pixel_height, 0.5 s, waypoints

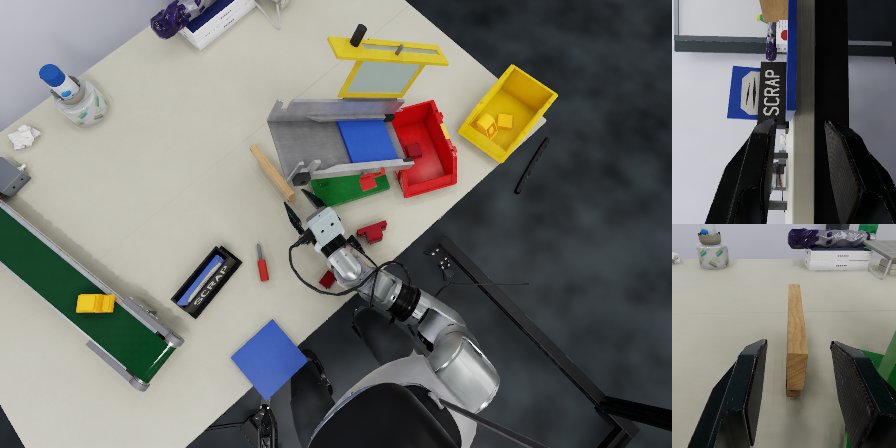R -73 738 247, -62 2 78, 78 0 62, 37. L -125 825 -141, -5 2 100, -1 100 -2, 27. Camera 823, 0 96 26, 100 0 0

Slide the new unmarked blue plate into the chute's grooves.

R297200085500500500501 L267389003501500499492
